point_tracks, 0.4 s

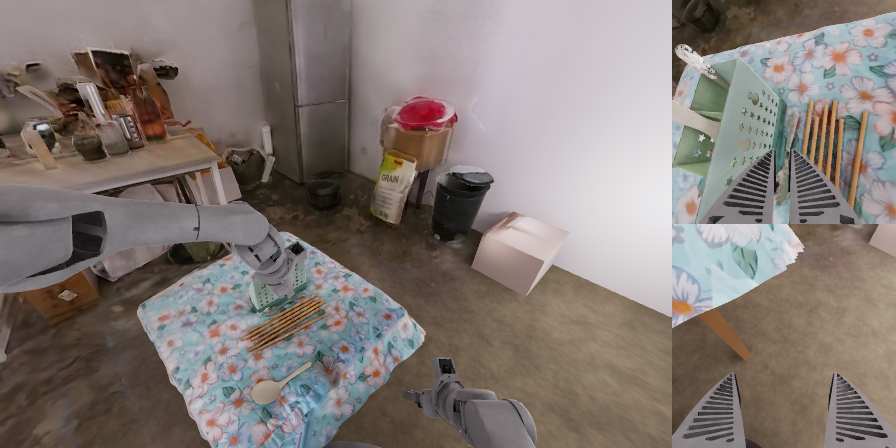R 263 496 791, 1 45 89, 100 2 -2, 119. L -156 210 842, -1 50 87, 72 61 -34, 18. Base. Camera 721, 0 -84 -54
0: (439.9, 399.3, 0.684)
1: (402.3, 393.2, 0.792)
2: (450.4, 394.6, 0.789)
10: (279.3, 279.0, 0.738)
11: (290.0, 295.8, 0.835)
12: (281.9, 287.3, 0.848)
base: (0.000, 0.000, 0.000)

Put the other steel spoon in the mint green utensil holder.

0: (439.9, 399.2, 0.684)
1: (402.3, 393.2, 0.792)
2: (450.4, 394.6, 0.789)
10: (281.7, 278.6, 0.749)
11: (290.2, 298.0, 0.841)
12: (282.6, 289.0, 0.856)
